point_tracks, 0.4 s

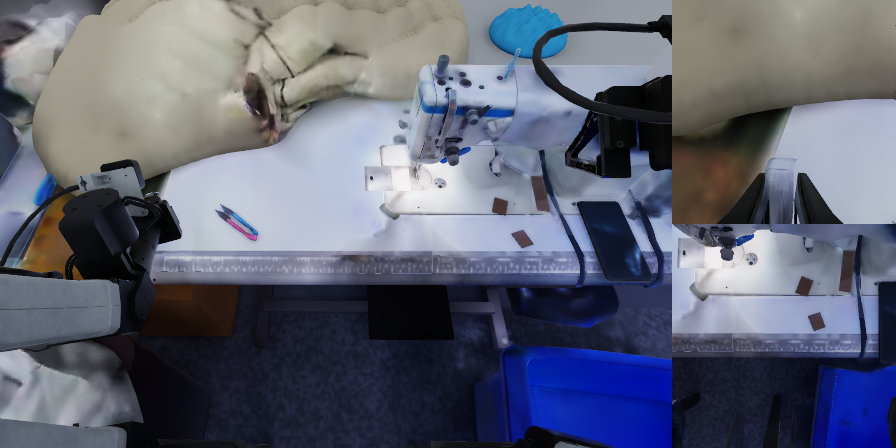R 274 -65 332, -2 6 100, 100 -1 2, 98. L -310 -39 587, -26 -55 79, 96 -26 14, 16. Camera 571, 0 -51 -86
0: (798.5, 101.6, 0.212)
1: (567.0, 154.2, 0.331)
2: (692.2, 153.6, 0.333)
10: (134.6, 243.8, 0.492)
11: (159.2, 197.8, 0.590)
12: (136.9, 203.2, 0.585)

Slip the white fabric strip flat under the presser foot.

0: (798.5, 101.5, 0.212)
1: (567.0, 154.0, 0.331)
2: (692.2, 153.4, 0.333)
10: (172.8, 247.6, 0.497)
11: (191.3, 202.5, 0.595)
12: (171.9, 207.6, 0.592)
